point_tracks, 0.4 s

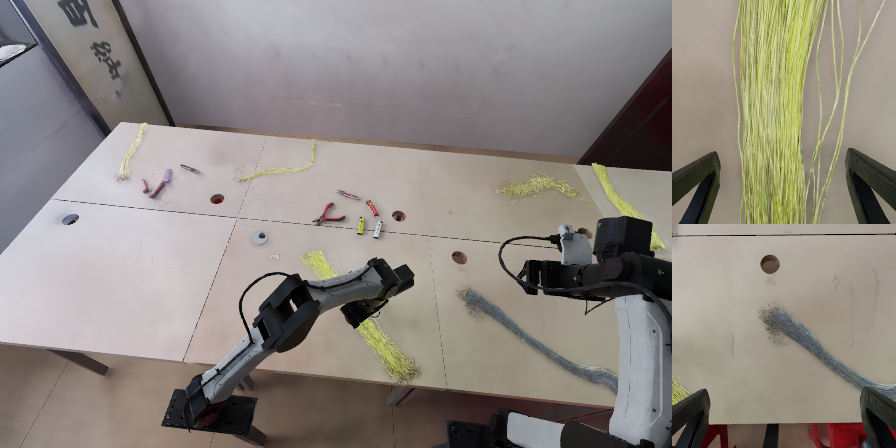R 450 123 671, 1 19 98, 100 9 -3, 98. L 68 257 919, -20 51 84, 77 -45 45, 84. Camera 900, 3 -63 -78
0: (588.1, 280.2, 0.554)
1: (516.8, 278.1, 0.673)
2: (572.4, 283.5, 0.670)
10: (370.9, 298.6, 0.819)
11: (371.6, 301.2, 0.943)
12: (345.7, 321.4, 0.895)

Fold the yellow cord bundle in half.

10: (369.5, 301.7, 0.810)
11: (371.6, 302.9, 0.934)
12: (345.5, 323.9, 0.890)
